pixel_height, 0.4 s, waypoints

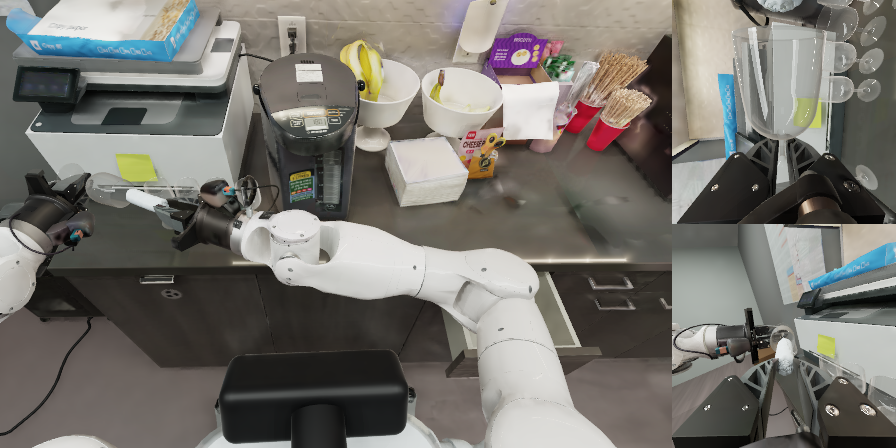R -284 507 427, -92 10 38, 40 25 88, 13. L -452 522 494, 7 22 97, 1 97 -23, 7. Camera 756, 3 79 62, 100 -4 0

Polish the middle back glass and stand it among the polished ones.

R162206249430508530487 L097187240500500500493
